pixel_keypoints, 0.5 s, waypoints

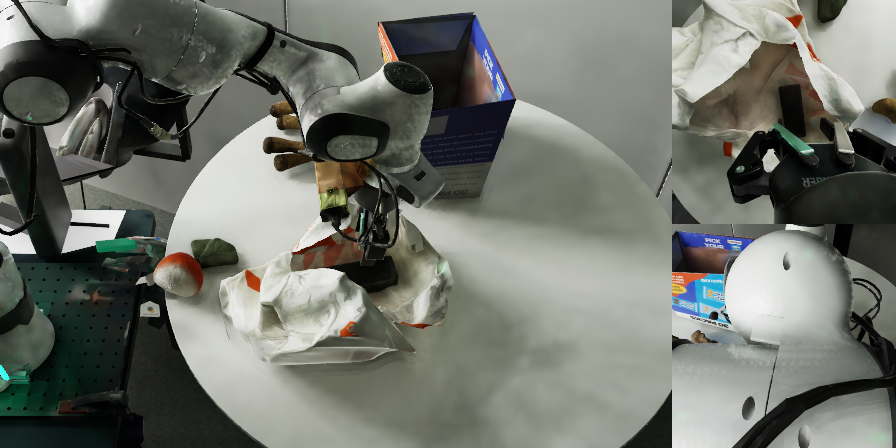R 47 34 1400, -13 66 74, -10 -75 65, 68. Camera 1179, 1 -65 -76

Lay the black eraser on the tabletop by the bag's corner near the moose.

R549467508543576507531511508
